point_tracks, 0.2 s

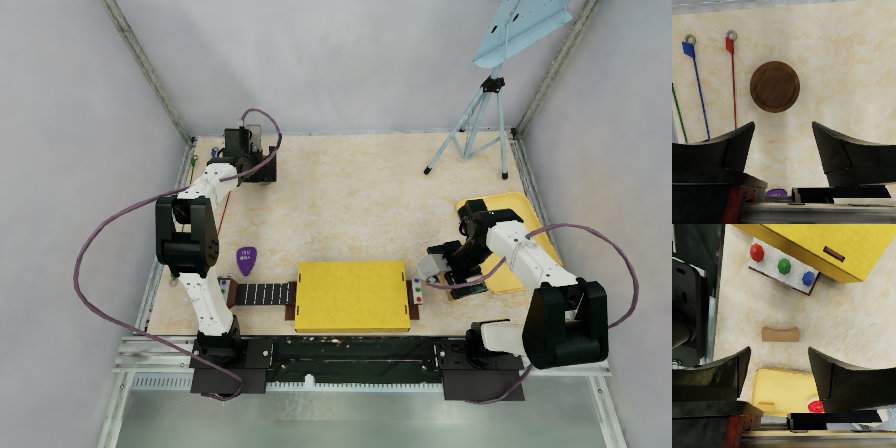R 302 141 922, -30 58 76, -35 -81 48, 89. L -235 -152 1089, 9 -24 97, 100 3 -8, 90. Camera 960, -4 -50 -87
0: (481.5, 254.6, 0.832)
1: (464.0, 297.7, 0.896)
2: (442.7, 260.4, 0.949)
10: (245.7, 178.7, 0.973)
11: (276.6, 174.6, 1.085)
12: (241.3, 173.8, 1.094)

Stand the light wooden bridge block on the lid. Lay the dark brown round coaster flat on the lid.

0: (481.9, 254.3, 0.831)
1: (464.4, 297.6, 0.896)
2: (443.0, 260.2, 0.948)
10: (242.6, 175.2, 0.971)
11: (272.9, 170.1, 1.084)
12: (237.3, 169.9, 1.090)
